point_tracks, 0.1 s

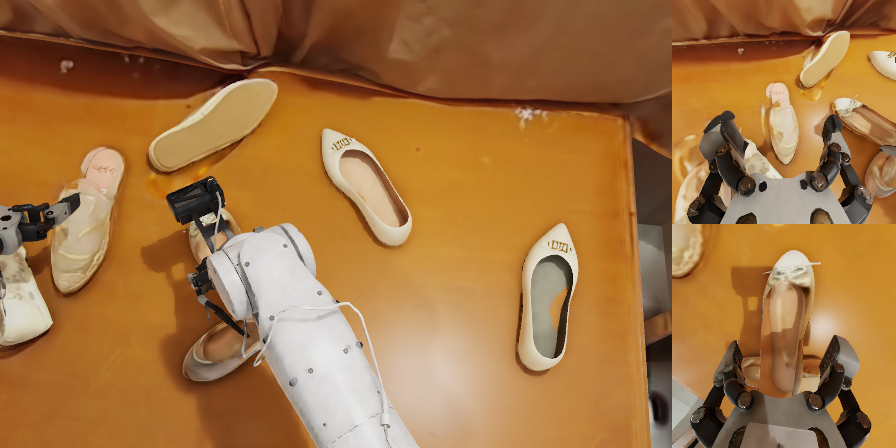R -158 56 882, -33 1 94, 85 -43 31, 112. L -404 -45 809, 17 -56 81, 98 18 -7, 108. Camera 911, 0 -38 -92
0: (243.3, 266.2, 0.769)
1: (186.3, 282.5, 0.862)
2: (267.8, 242.2, 0.902)
10: (-22.6, 243.0, 0.712)
11: (80.3, 199.0, 0.805)
12: (-9.4, 181.9, 0.814)

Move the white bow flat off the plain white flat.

0: (243.0, 268.3, 0.776)
1: (186.7, 284.4, 0.869)
2: (267.4, 244.2, 0.909)
10: (-22.5, 243.1, 0.712)
11: (80.1, 199.0, 0.805)
12: (-8.9, 181.9, 0.814)
